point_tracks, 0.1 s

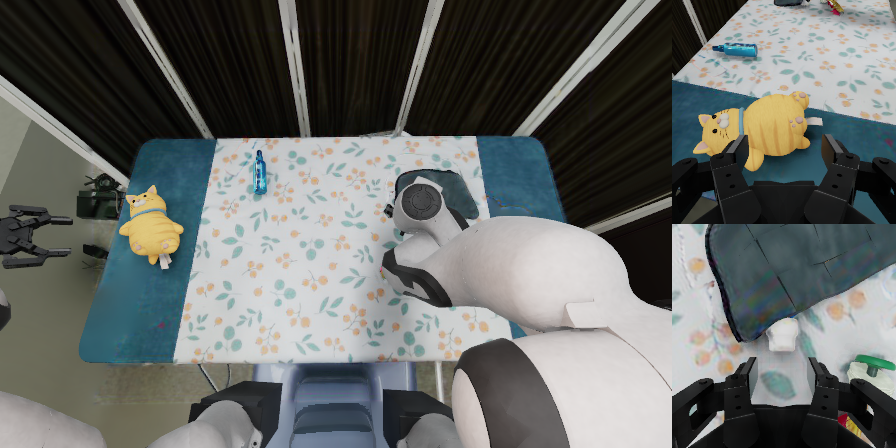R 199 -1 863, 15 12 98, 86 47 -19, 45. L -619 28 700, 76 3 65, 25 91 -34, 65. Camera 854, 0 -36 -93
0: (410.4, 217.8, 0.745)
1: (396.2, 218.3, 0.869)
2: (417.1, 229.2, 0.857)
10: (-13.9, 236.0, 0.622)
11: (64.0, 253.8, 0.685)
12: (65.9, 219.7, 0.714)

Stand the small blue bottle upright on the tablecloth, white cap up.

0: (410.0, 217.8, 0.769)
1: (396.2, 218.2, 0.893)
2: (416.5, 228.8, 0.881)
10: (-13.9, 235.9, 0.622)
11: (64.0, 253.9, 0.685)
12: (65.9, 219.6, 0.714)
